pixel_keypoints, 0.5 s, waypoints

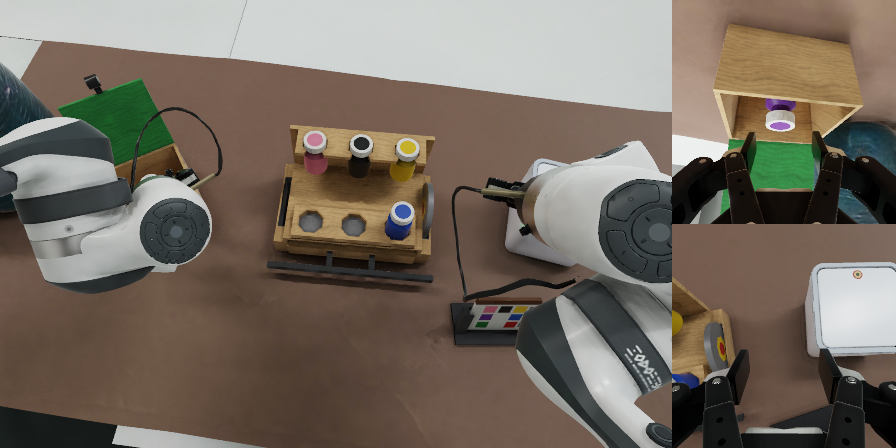R 272 -40 624, 16 -14 98, 95 27 -12, 59. L -315 -54 741, -44 -18 88, -78 57 -27, 56. Camera 777, 1 -42 -91

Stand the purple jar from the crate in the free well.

R709467488652447490710468492 L324454515299459511335425510
